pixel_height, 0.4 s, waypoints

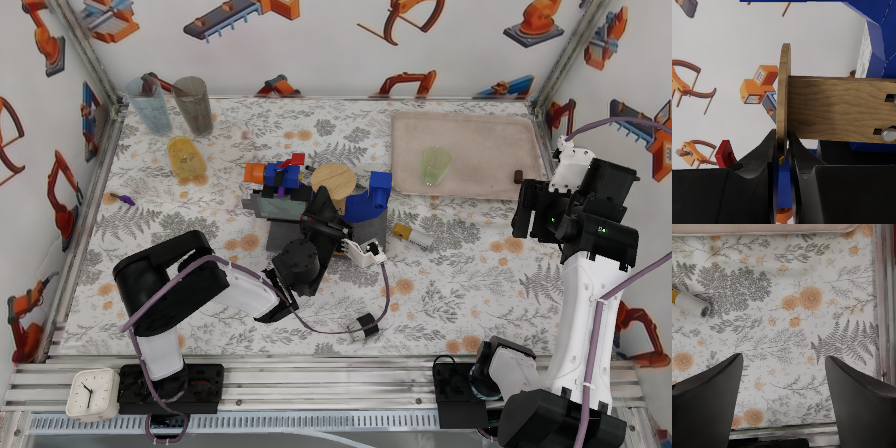R 378 722 416, 6 71 70, 100 -1 -8, 67. L -8 760 493, 37 -5 93, 3 100 4, 7. Camera 954, 2 87 49, 100 -2 0

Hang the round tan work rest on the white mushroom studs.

R536222232500500500499 L322198186497501504514
